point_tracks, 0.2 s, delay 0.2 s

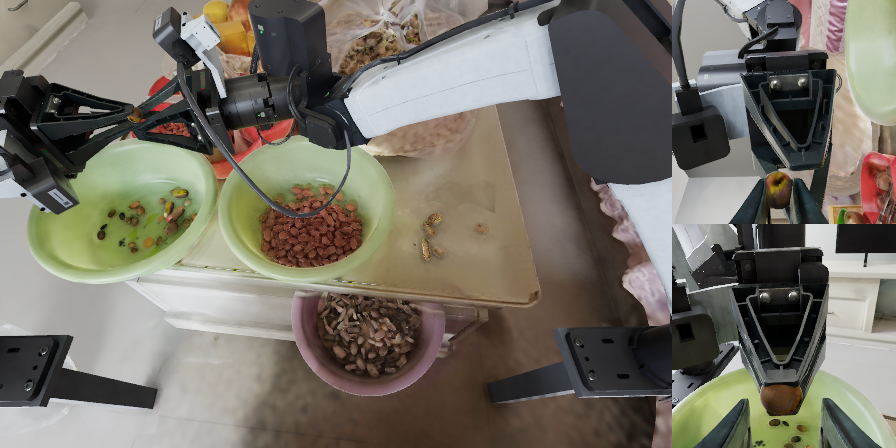R -216 -119 380, -97 23 -11, -25 -80 55, 35. L -237 -119 367, 97 -20 14, -1 53 85, 13. Camera 437, 1 -53 -85
0: (252.4, 101.2, 0.393)
1: (147.4, 136.3, 0.365)
2: (150.3, 106.6, 0.395)
10: (3.8, 134.7, 0.350)
11: (130.7, 128.7, 0.381)
12: (114.7, 104.8, 0.353)

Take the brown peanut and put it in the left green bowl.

0: (271.5, 96.2, 0.392)
1: (168.1, 131.4, 0.364)
2: (168.6, 101.1, 0.393)
10: (9.1, 136.8, 0.354)
11: (134.8, 130.9, 0.387)
12: (121.8, 109.1, 0.363)
